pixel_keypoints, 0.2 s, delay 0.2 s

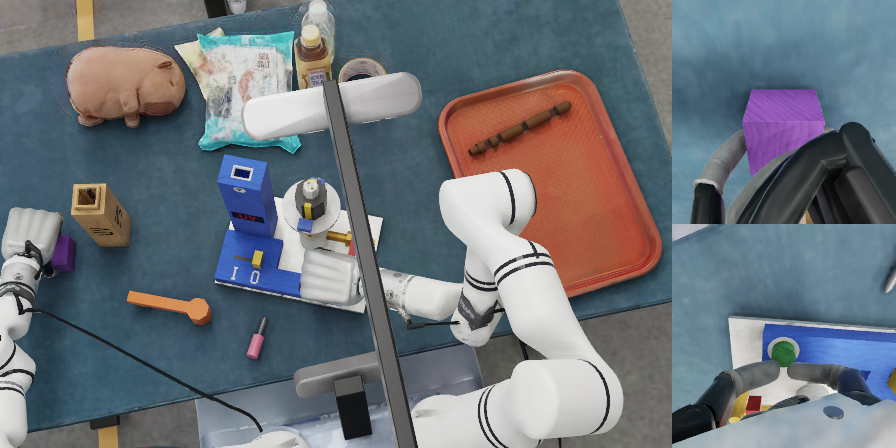R -9 104 1397, 1 19 98, -99 -11 3, 6, tips 4 100 114, -12 108 146, -14 79 83, -30 81 74, -49 81 77. L -486 48 1442, 17 31 94, -2 -95 32, 51, tips 7 85 131, 26 130 147, 27 71 84, 38 79 72, 51 86 60. Camera 1417, 0 -32 -95

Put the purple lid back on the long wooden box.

R494579500501594500488591500t500500500i500500500m500500500r500500500 L178499480216523476215541487t500500500
